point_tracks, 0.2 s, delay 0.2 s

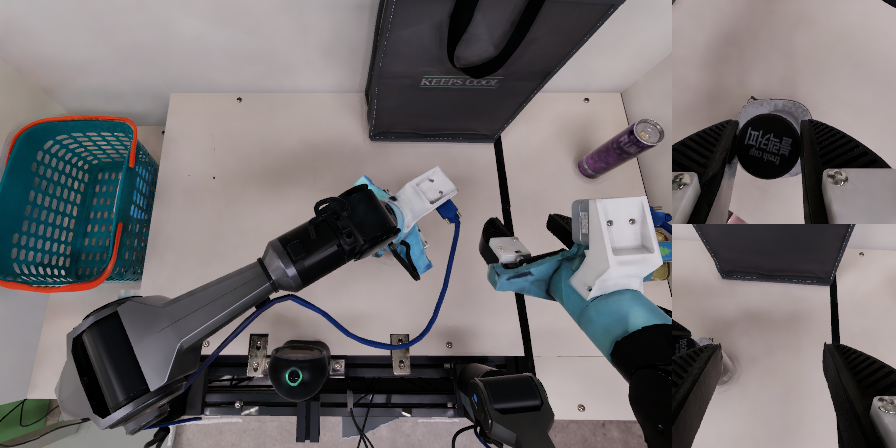R 245 4 443, -4 -51 86, 100 -7 1, 67. L 116 -1 583, 38 1 93, 54 81 -23, 38. Camera 863, -1 -27 -96
0: (588.9, 289.0, 0.339)
1: (492.1, 229.0, 0.442)
2: (559.1, 224.5, 0.443)
10: (387.3, 222.7, 0.472)
11: (414.3, 237.6, 0.576)
12: (394.4, 210.0, 0.590)

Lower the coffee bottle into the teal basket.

0: (588.9, 288.9, 0.339)
1: (491.7, 229.0, 0.442)
2: (559.6, 224.5, 0.443)
10: (373.0, 215.7, 0.442)
11: (396.9, 223.2, 0.551)
12: (389.7, 213.2, 0.556)
